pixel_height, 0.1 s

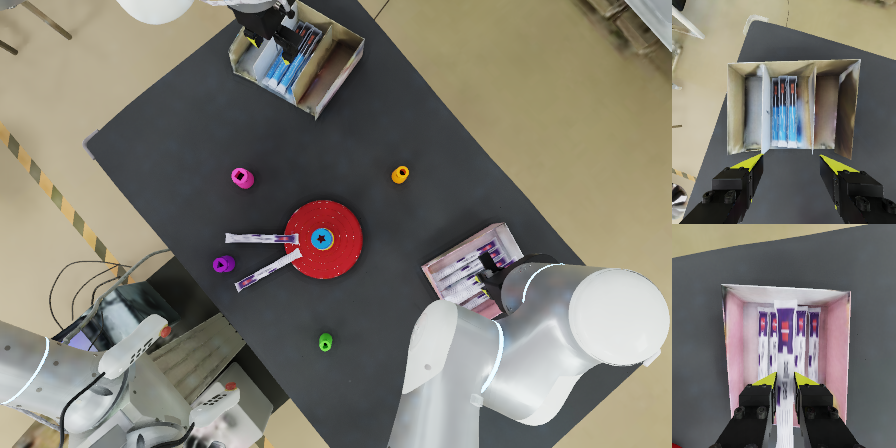R 295 758 -78, 0 100 0, 51 0 -86, 17. L -118 692 365, 0 100 0, 86 0 -51, 59. Camera 845, 0 100 5, 100 0 0

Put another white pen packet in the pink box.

R486281083500500500483 L273050153500500500501
